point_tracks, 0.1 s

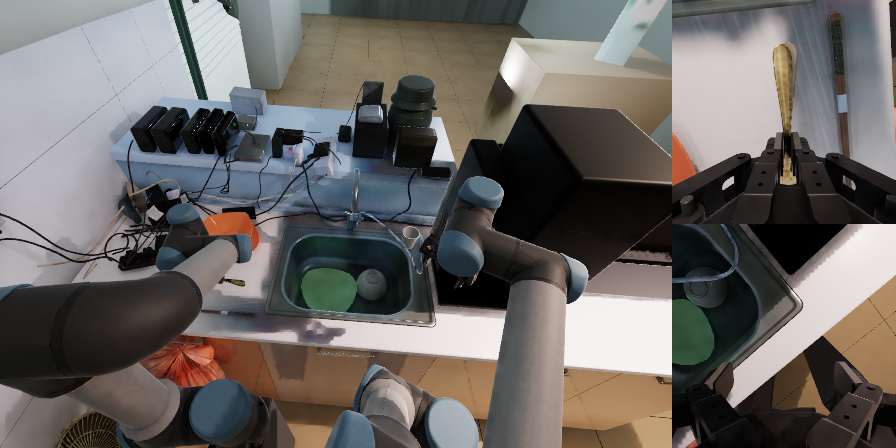R 277 130 789, -1 67 75, 70 53 -47, 85. L -392 181 1011, 9 73 68, -20 68 -70, 7. Camera 973, 2 -67 -74
0: (455.4, 245.7, 0.700)
1: (424.8, 261.8, 0.814)
2: (459.5, 286.3, 0.764)
10: (205.7, 254.4, 0.929)
11: (217.5, 281.1, 1.002)
12: (221.2, 274.6, 1.021)

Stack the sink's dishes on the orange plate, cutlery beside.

10: (211.1, 268.2, 0.930)
11: (220.9, 291.3, 1.011)
12: (223.0, 286.2, 1.024)
